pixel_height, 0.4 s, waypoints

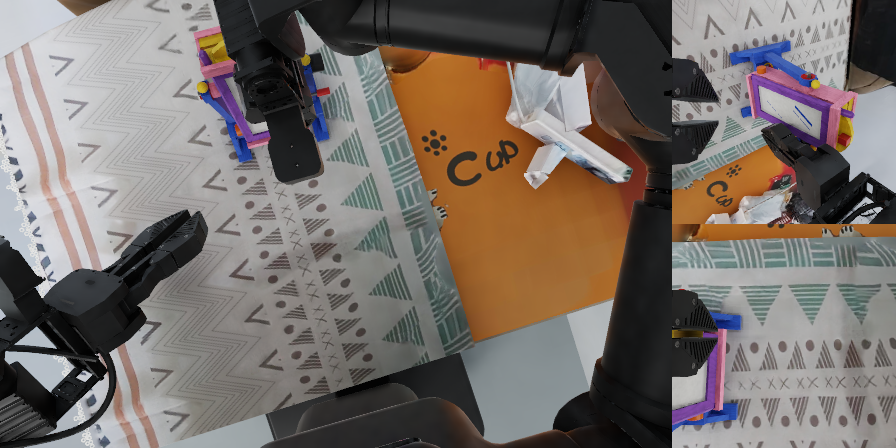R -53 655 148, 11 99 -4, -96 9 -28, 6. L -176 548 -4, 44 69 58, 88 -47 -10, 18. Camera 808, 1 100 -1, 100 -1 0

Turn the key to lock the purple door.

R297120153495508530494 L190225260500500500501
